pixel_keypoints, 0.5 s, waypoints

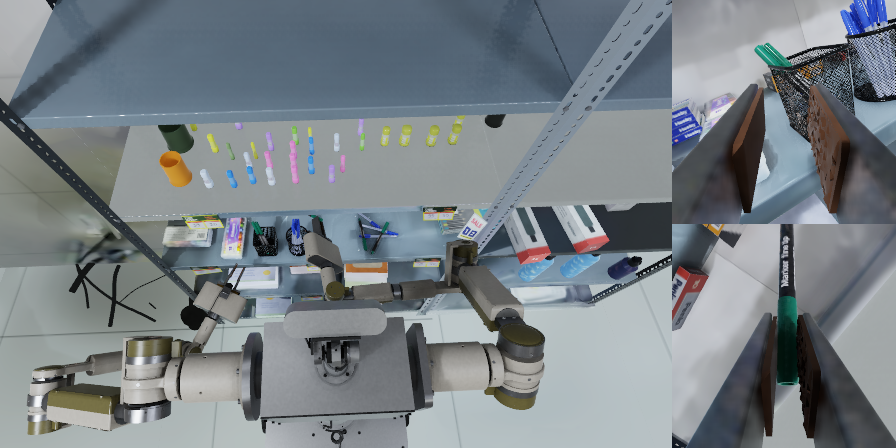R -61 -6 1294, -18 -78 59, -59 -39 -70, 9. L -333 156 1352, 36 -82 44, 89 45 10, 21. Camera 1361, 0 -47 -88

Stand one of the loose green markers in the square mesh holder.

R459549469448510471443512482 L388615500411572500397563499
